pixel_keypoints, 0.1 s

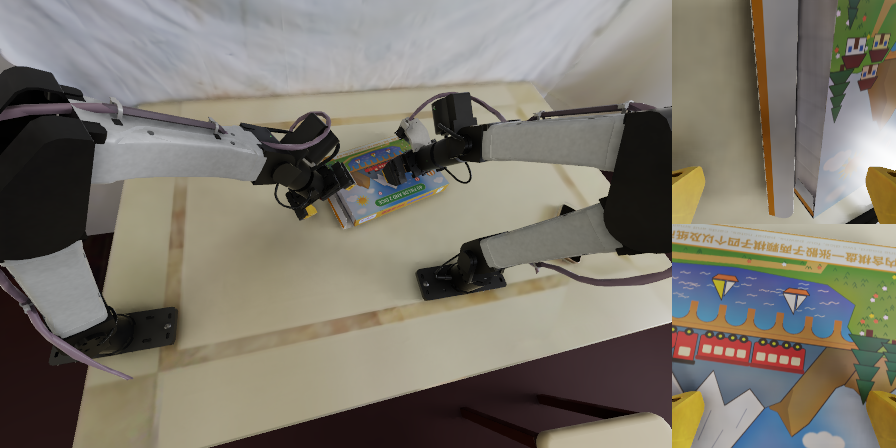R 177 -154 669, -36 -4 93, 83 -47 30, 94. L -16 -62 607, 39 20 90, 81 -53 -24, 93. Camera 567, 8 -44 -89

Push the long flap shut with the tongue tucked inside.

R599405509549437505583408511 L472434509518439506478480510
